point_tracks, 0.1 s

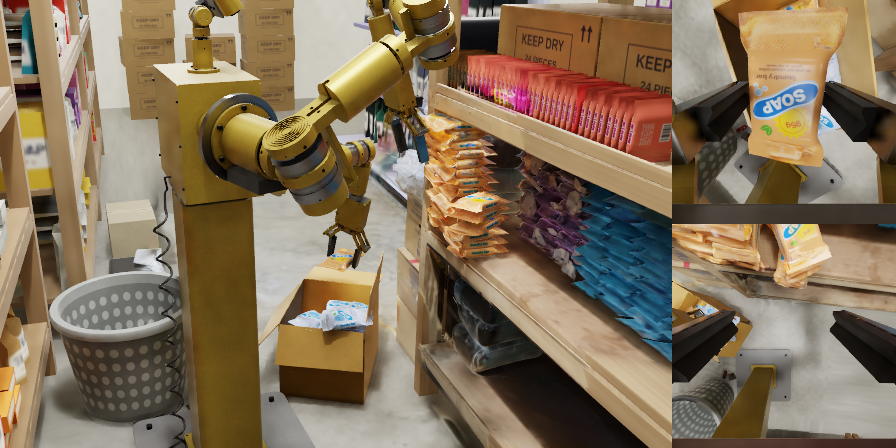R 181 -152 1675, 27 86 43, 38 31 -87, 90. L 19 107 2147, -16 81 56, 87 38 -31, 71. Camera 687, 0 -94 -34
0: (402.1, 110.0, 1.624)
1: (403.2, 152.8, 1.723)
2: (425.7, 163.9, 1.627)
10: (349.4, 227.3, 2.080)
11: (356.0, 266.2, 2.133)
12: (329.3, 254.1, 2.161)

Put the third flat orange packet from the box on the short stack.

0: (402.1, 110.1, 1.624)
1: (403.1, 152.9, 1.723)
2: (425.7, 164.0, 1.627)
10: (354.4, 224.0, 2.046)
11: (354.4, 261.0, 2.105)
12: (338.2, 255.2, 2.114)
